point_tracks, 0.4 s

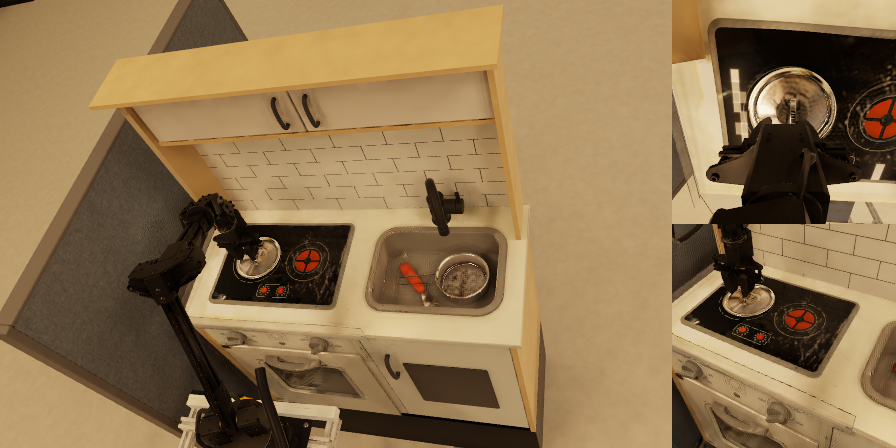R -180 58 1216, 31 58 75, 94 -4 -35, 25. Camera 931, -32 -57 -75
0: (220.0, 217.6, 1.126)
1: (237.0, 253.0, 1.224)
2: (256.8, 252.4, 1.209)

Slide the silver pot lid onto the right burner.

0: (224.5, 217.3, 1.128)
1: (242.4, 252.6, 1.225)
2: (261.7, 252.1, 1.209)
